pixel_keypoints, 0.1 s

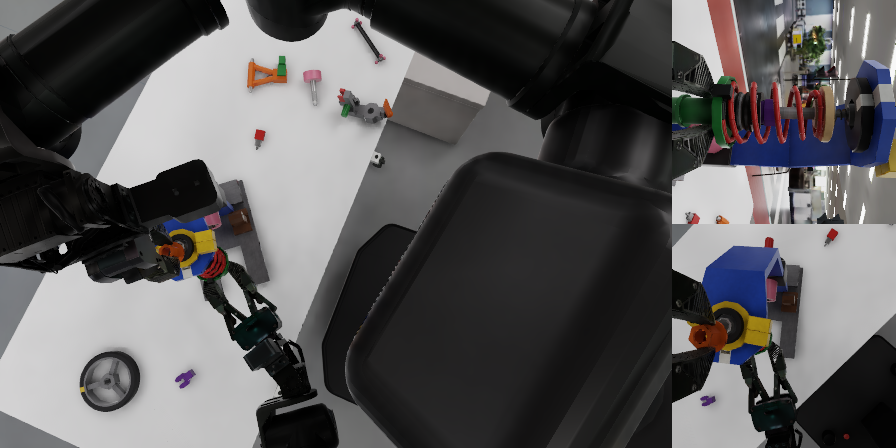R -233 39 577, 0 17 99, 38 91 -16, 22. L -228 84 791, -61 -77 18, 79 -60 12, 26. Camera 958, 0 -18 -98

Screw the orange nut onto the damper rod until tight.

R291526500332532497336552503 L414640483382558477373568482
